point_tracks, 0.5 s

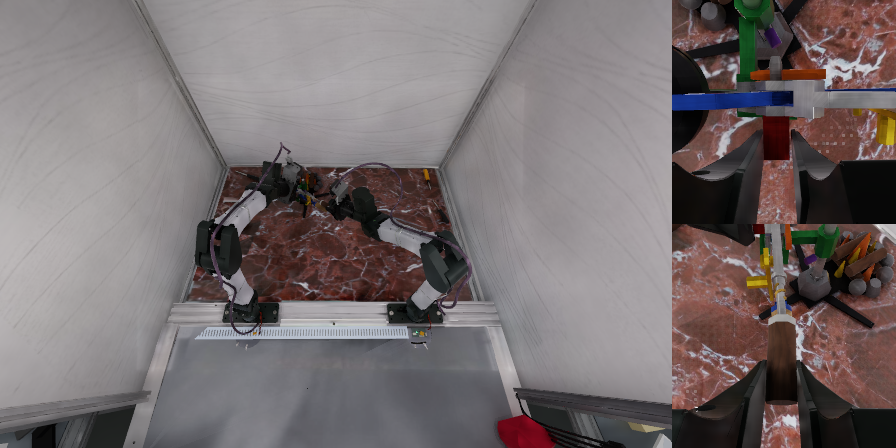R -25 -70 950, -76 -36 55, 60 -72 35, 20. L -182 -117 1012, 36 -18 92, 85 48 -24, 16. Camera 964, 1 -51 -86
0: (353.9, 216.6, 0.884)
1: (326.5, 209.7, 0.943)
2: (332.6, 202.6, 0.956)
10: (275.5, 198.3, 0.902)
11: (295.8, 198.0, 1.008)
12: (288.9, 194.1, 1.017)

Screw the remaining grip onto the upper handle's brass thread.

0: (351.8, 212.8, 0.891)
1: (325.0, 205.1, 0.948)
2: (327.9, 201.5, 0.955)
10: (275.4, 198.4, 0.902)
11: (294.2, 197.2, 1.010)
12: (290.4, 195.0, 1.015)
